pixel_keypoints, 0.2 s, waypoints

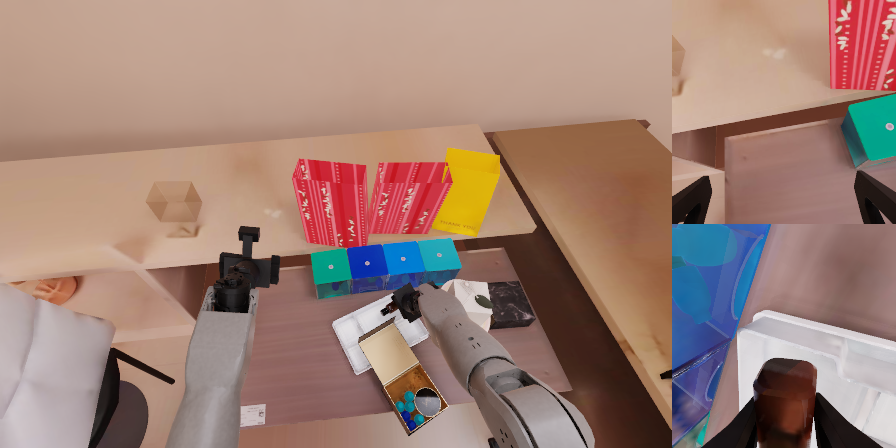R 205 259 1083, -20 25 95, 48 87 -13, 33. L -202 88 827, -4 -23 97, 99 9 6, 89. Base. Camera 1077, -2 -60 -80

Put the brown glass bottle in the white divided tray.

R577619512557612510564630511 L409580500442556500398550500 B500500500
